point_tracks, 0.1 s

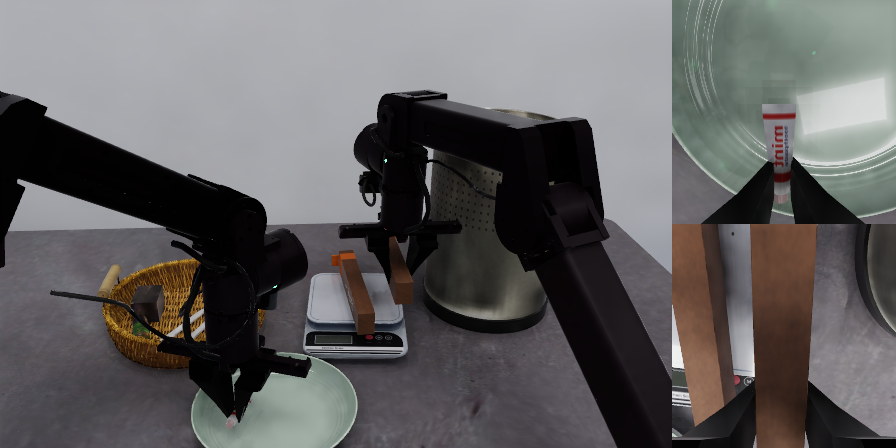R 89 75 883, -1 88 48, 99 -4 10, 23. L -116 217 705, -3 92 40, 97 12 -21, 9. Camera 545, 0 -91 -42
0: (402.7, 201.6, 0.825)
1: (382.8, 276.7, 0.881)
2: (412.4, 275.2, 0.885)
10: (231.1, 323.5, 0.657)
11: (247.3, 414.4, 0.702)
12: (223.5, 409.6, 0.708)

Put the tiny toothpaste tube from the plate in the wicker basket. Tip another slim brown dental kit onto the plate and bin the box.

0: (403.0, 203.1, 0.823)
1: (384.6, 277.7, 0.880)
2: (410.7, 276.1, 0.884)
10: (229.1, 318.4, 0.655)
11: (242.3, 409.1, 0.701)
12: (226.1, 406.0, 0.705)
